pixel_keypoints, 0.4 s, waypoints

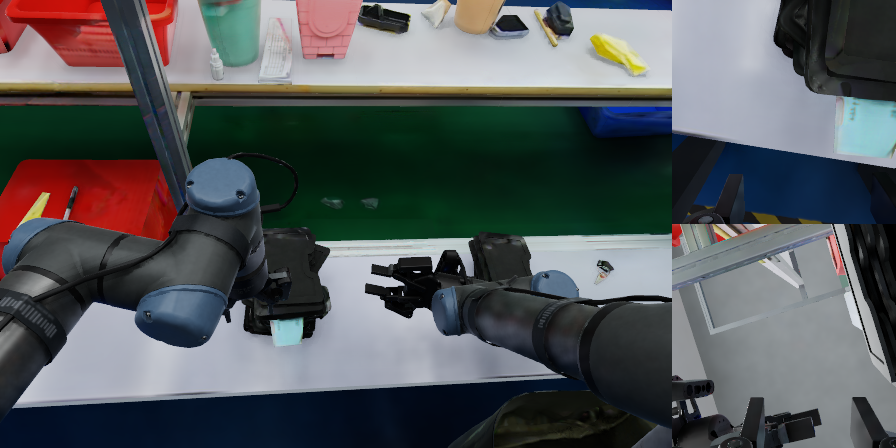R 69 102 817, -98 -20 -5, -19 79 58, 43. L -142 142 726, -6 59 80, 97 -17 20, 63. Camera 904, 6 -59 -81

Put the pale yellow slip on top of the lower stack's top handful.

R647553543590521553583553551 L406575501438623500390637501
